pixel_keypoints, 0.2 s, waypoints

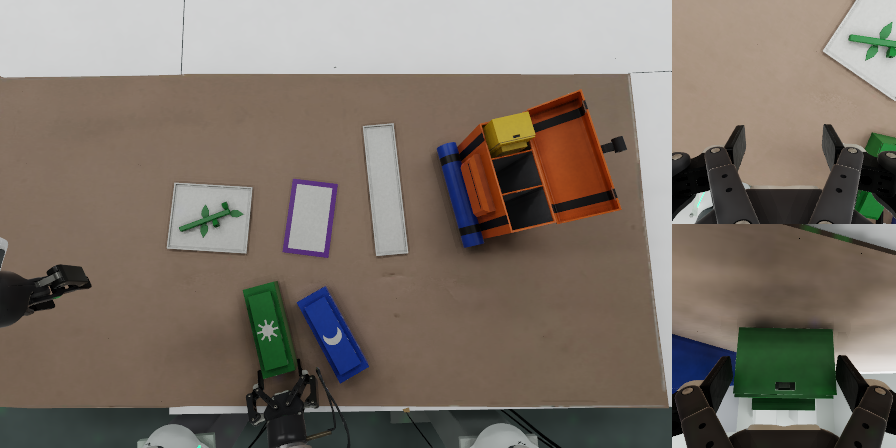R -125 314 810, -21 -70 68, -96 27 -1, 87. L -442 113 602, 1 12 99, 88 -48 5, 64. Camera 870, -1 -12 -99

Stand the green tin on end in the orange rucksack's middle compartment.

R451793509469698510420718507 L167612500257583500209622500
